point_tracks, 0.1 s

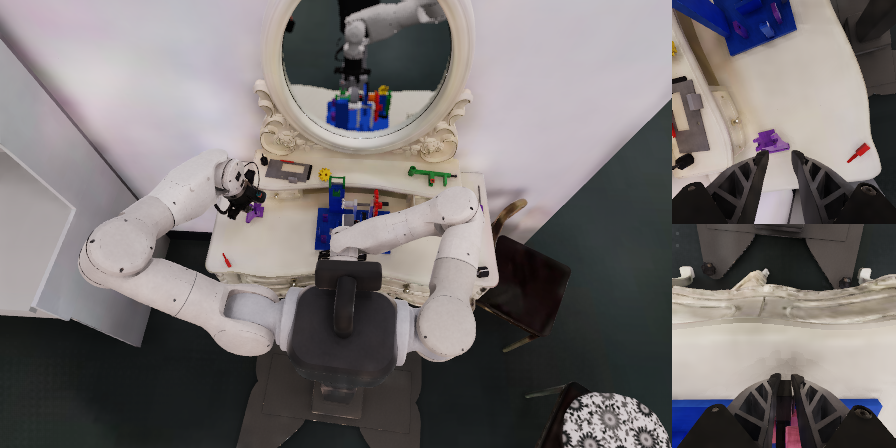R 23 115 1311, 1 24 97, -100 -5 2, 12. L -252 -59 1174, 11 29 95, -34 91 -24, 20. Camera 1242, 1 -47 -88
0: (343.4, 252.7, 1.195)
1: (347.8, 258.8, 1.311)
2: (338.2, 258.3, 1.312)
10: (237.6, 189.0, 1.060)
11: (248.9, 210.3, 1.169)
12: (254.2, 198.1, 1.179)

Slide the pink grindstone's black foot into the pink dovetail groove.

0: (343.9, 250.8, 1.197)
1: (346.4, 257.1, 1.314)
2: (340.4, 256.7, 1.314)
10: (237.6, 188.9, 1.060)
11: (248.9, 210.1, 1.169)
12: (254.1, 198.2, 1.179)
